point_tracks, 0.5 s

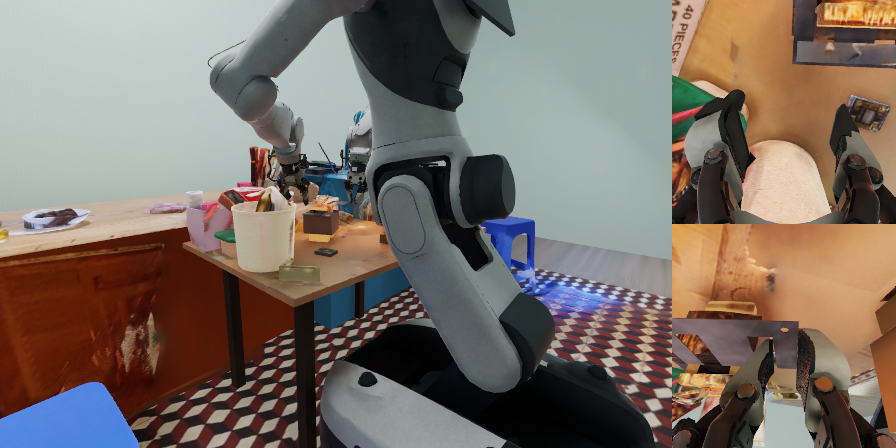R 68 -85 1328, -13 99 4, 94 13 -32, 16. L -132 -74 1170, 7 83 55, 97 7 -24, 59. Camera 352, 0 -97 -23
0: (358.0, 170.2, 1.323)
1: (349.4, 201.2, 1.334)
2: (358.5, 202.3, 1.322)
10: (291.3, 168.8, 1.105)
11: (307.8, 202.5, 1.161)
12: (285.4, 201.2, 1.180)

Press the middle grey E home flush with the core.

0: (349.1, 172.2, 1.328)
1: (342.5, 203.3, 1.335)
2: (347.5, 203.9, 1.329)
10: (295.7, 178.1, 1.116)
11: (311.9, 211.1, 1.170)
12: (289.8, 209.6, 1.191)
